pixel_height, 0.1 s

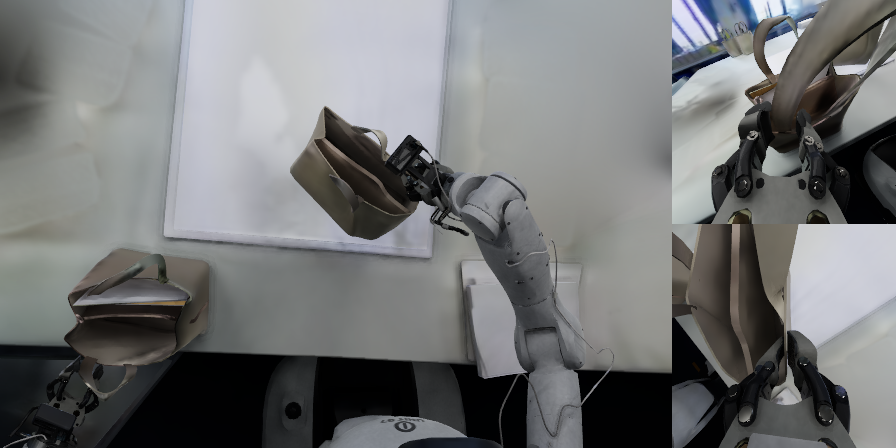R 183 1322 180, -52 79 33, 63 9 77, 3. L -433 1346 -194, 41 9 91, 88 24 -42, 31. Camera 1598, 4 100 6, 100 -4 0

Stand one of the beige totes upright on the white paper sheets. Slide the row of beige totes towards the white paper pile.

R405173280500501500497 L089365252500500500469
